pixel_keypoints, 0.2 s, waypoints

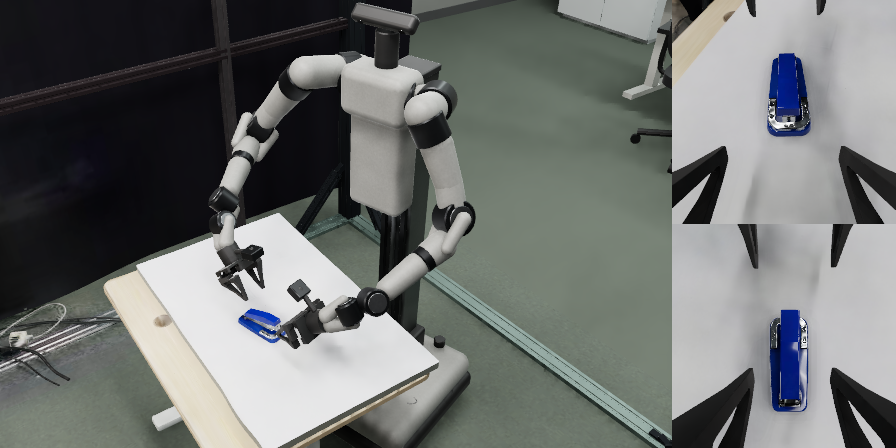R -214 171 1764, 51 85 11, -60 44 -66, 59. L -109 253 1714, -65 19 73, 62 -42 66, 87. Base. Camera 1255, 0 -83 -56

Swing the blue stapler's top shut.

R393540500429587502406612499 L488645502472633504442669501 B500500500
